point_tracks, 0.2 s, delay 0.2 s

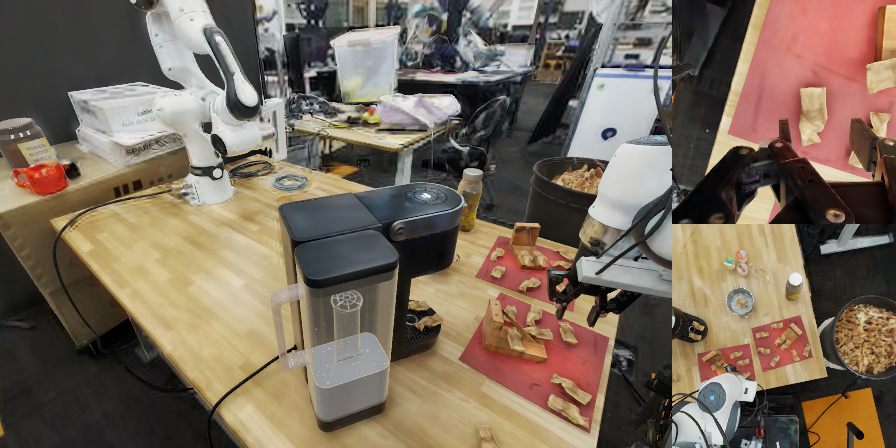R 462 178 642, 2 86 50, -94 -16 31, 48. Camera 542, -2 -87 -50
0: (598.5, 266.8, 0.582)
1: (596.4, 320.9, 0.631)
2: (555.1, 312.3, 0.653)

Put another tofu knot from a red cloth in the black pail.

0: (590.7, 283.8, 0.601)
1: (589.4, 335.2, 0.650)
2: (549.6, 326.4, 0.672)
